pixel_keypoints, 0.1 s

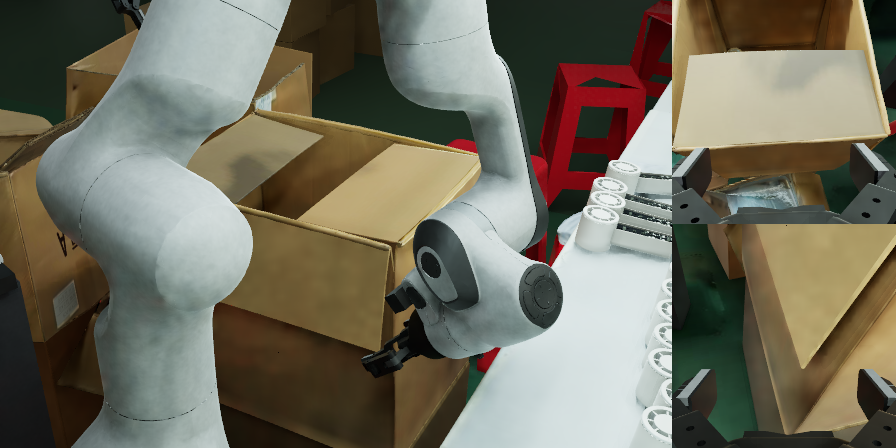R 77 173 1168, -45 29 84, 69 -49 54, 85. L -302 -353 1437, 49 87 11, -54 40 -74, 85. Camera 688, 0 -88 -48

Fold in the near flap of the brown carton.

R598664503529717504574658502 L295124500
